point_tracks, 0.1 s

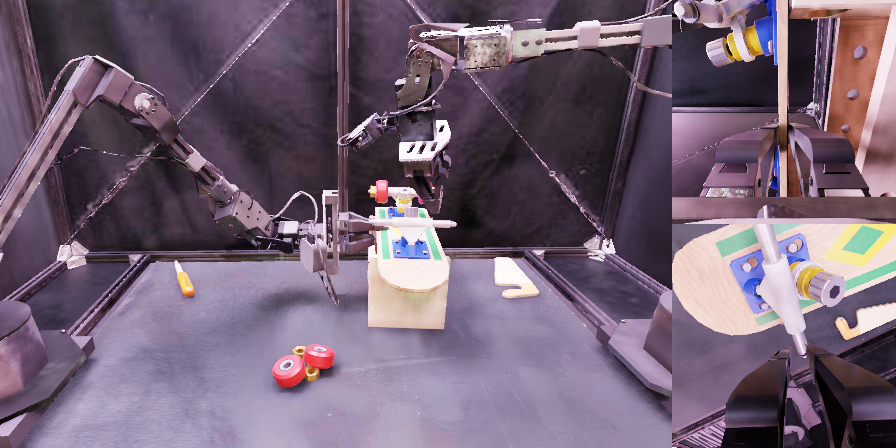R 146 -30 653, 16 87 47, 33 -50 80, 9. L 84 14 778, 100 1 -5, 1 94 34, 7. Camera 409, 0 -94 -34
0: (427.7, 126.4, 0.597)
1: (431.4, 208.6, 0.642)
2: (434.4, 199.6, 0.665)
10: (316.4, 231.0, 0.784)
11: (382.9, 238.5, 0.782)
12: (383.3, 224.5, 0.773)

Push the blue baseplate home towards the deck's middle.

0: (428.7, 129.6, 0.572)
1: (431.5, 212.4, 0.624)
2: (424.3, 203.0, 0.648)
10: (315.9, 232.7, 0.785)
11: (382.3, 239.2, 0.782)
12: (382.7, 228.8, 0.775)
